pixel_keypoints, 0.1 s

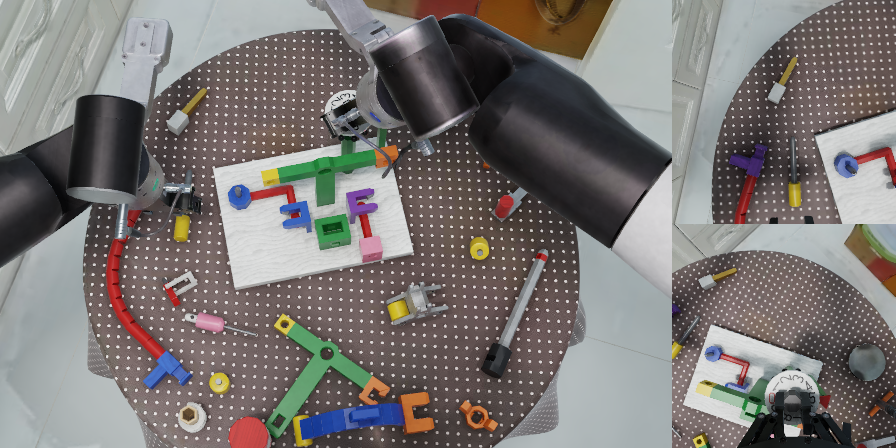R 17 -118 980, -20 -3 98, 85 -49 16, 15. L -194 -21 1042, 1 15 99, 100 6 -2, 25. Camera 1075, 0 -32 -95

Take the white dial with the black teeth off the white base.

R545310492508335494524321492 L305441500350474500305471500
